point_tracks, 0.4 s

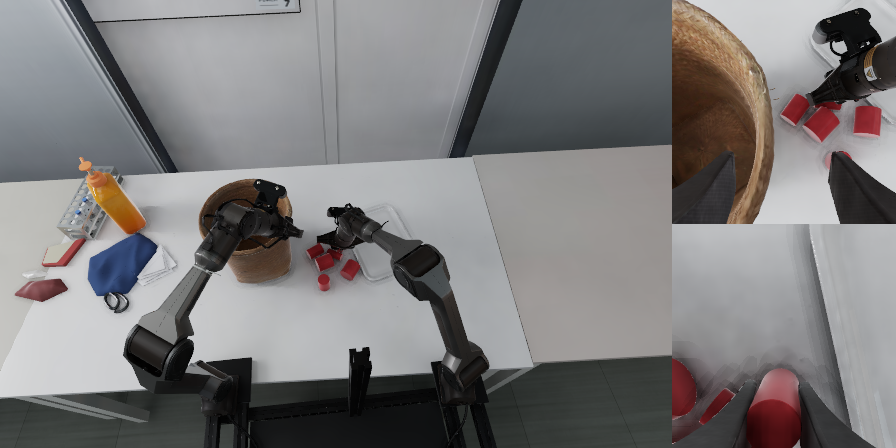R 14 70 1193, -13 36 93, 99 -2 15, 24. L -137 1 922, 24 4 97, 92 31 -24, 54. Camera 1057, -3 -56 -83
0: (346.2, 233.3, 1.082)
1: (333.7, 245.8, 1.190)
2: (347.1, 245.5, 1.197)
10: (260.0, 222.1, 0.806)
11: (294.1, 228.8, 0.914)
12: (267.9, 219.7, 0.931)

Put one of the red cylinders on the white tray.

0: (346.3, 232.9, 1.080)
1: (337.4, 245.4, 1.190)
2: (343.5, 245.3, 1.193)
10: (282.1, 235.3, 0.818)
11: (313.1, 245.8, 0.924)
12: (287.4, 234.9, 0.944)
